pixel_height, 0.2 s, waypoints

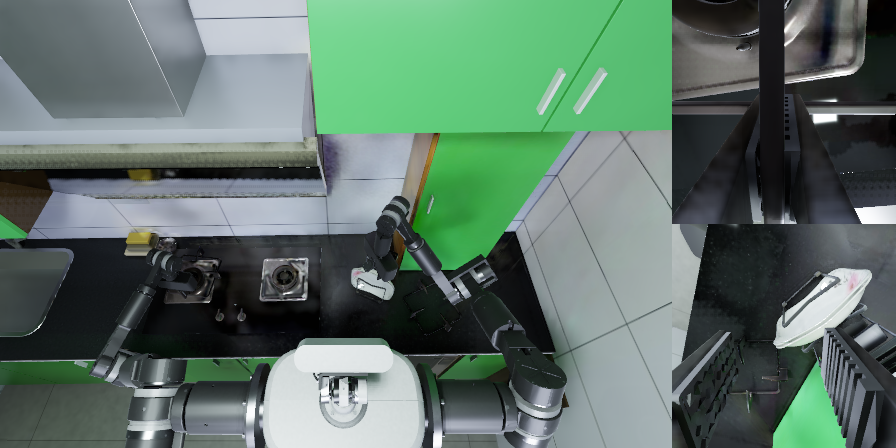R 122 1075 530, -1 100 0, -42 0 91, 40. L -627 1305 558, -1 100 -2, 99 0 -13, 5. Camera 1419, -1 83 56, 100 2 0

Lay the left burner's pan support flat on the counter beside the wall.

R377271344500500500499 L191286148501506501495
